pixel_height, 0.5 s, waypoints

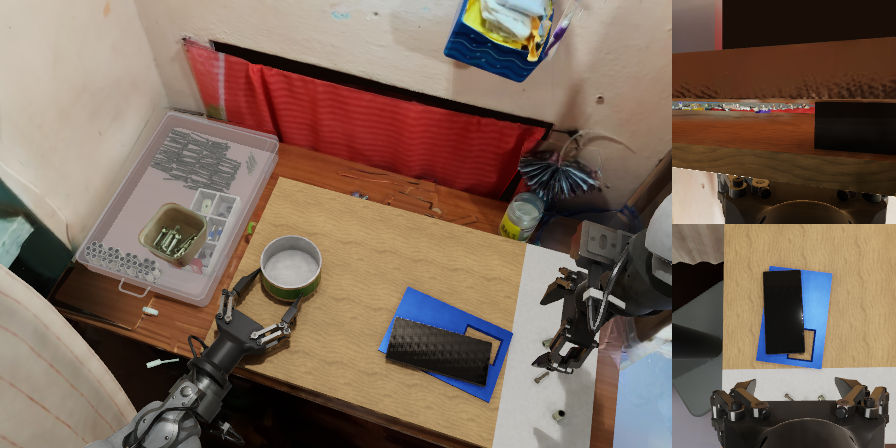R 271 712 249, -16 99 5, 30 0 95, 89. L -92 835 377, 54 6 84, -84 0 54, 85. Camera 896, 0 86 51, 100 0 0

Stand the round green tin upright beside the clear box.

R540333184500500500500 L280284060500500500505
